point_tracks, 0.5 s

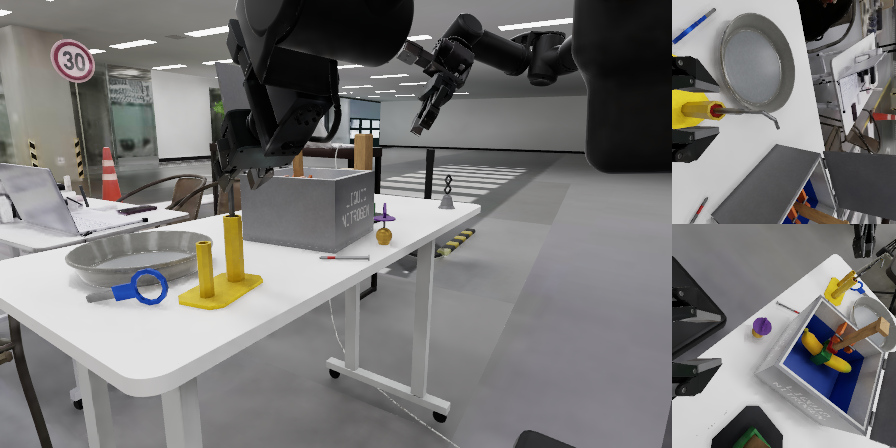R 200 -230 941, -42 88 -22, -28 10 95, 36. L -136 -64 565, -44 40 80, 84 -13 53, 33. Camera 240, 0 -97 -23
0: (440.1, 84.7, 0.967)
1: (427.3, 121.7, 0.914)
2: (415.8, 129.8, 0.968)
10: (265.6, 128.5, 0.469)
11: (257.7, 177.6, 0.580)
12: (221.0, 180.2, 0.551)

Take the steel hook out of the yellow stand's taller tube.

0: (440.1, 84.7, 0.967)
1: (427.3, 121.8, 0.915)
2: (415.8, 129.8, 0.968)
10: (258.6, 139.3, 0.494)
11: (252.8, 185.1, 0.604)
12: (216.8, 187.7, 0.576)
